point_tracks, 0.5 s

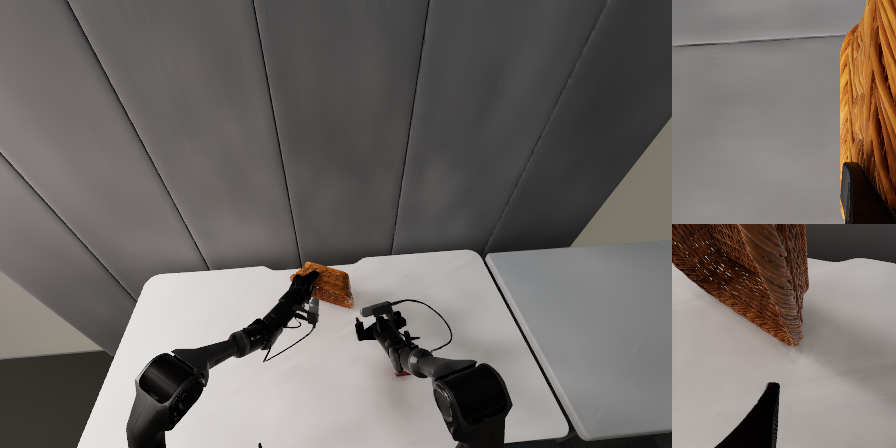R 111 282 946, -23 -15 96, 95 -23 19, 88. L -61 154 910, 57 -55 61, -3 72 69, 15. Camera 1009, -1 -71 -71
0: (388.4, 336.9, 0.831)
1: (356.0, 322.2, 0.936)
2: (389.1, 312.0, 0.956)
10: (287.6, 306.3, 0.837)
11: (315.2, 280.6, 0.922)
12: (315.1, 273.2, 0.898)

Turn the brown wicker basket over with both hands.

0: (414.1, 354.5, 0.783)
1: (383.1, 357.1, 0.888)
2: (419.6, 351.1, 0.901)
10: (285.0, 314.1, 0.841)
11: (312.8, 284.5, 0.915)
12: (312.4, 280.8, 0.900)
